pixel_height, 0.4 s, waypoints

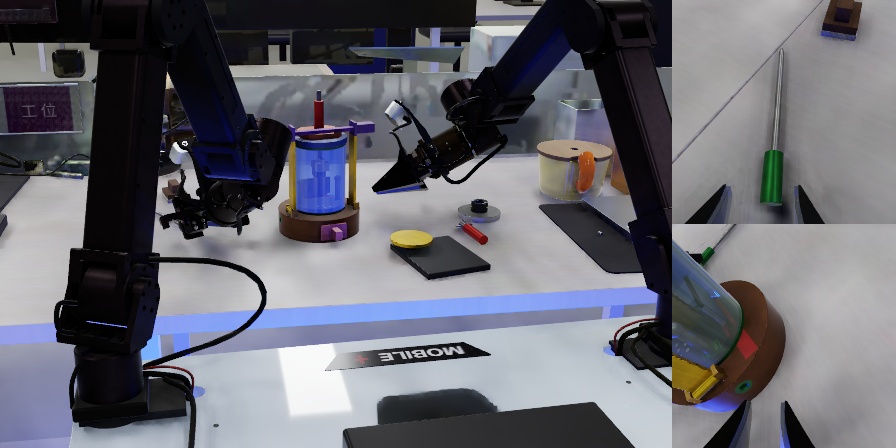R 72 388 1211, -87 50 -1, 24 43 87, 16. L -200 415 1122, -55 53 64, 76 1 65, 33. Camera 437, 0 35 94, 100 -1 0

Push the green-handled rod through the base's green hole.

R382188049 L192228011500502499501
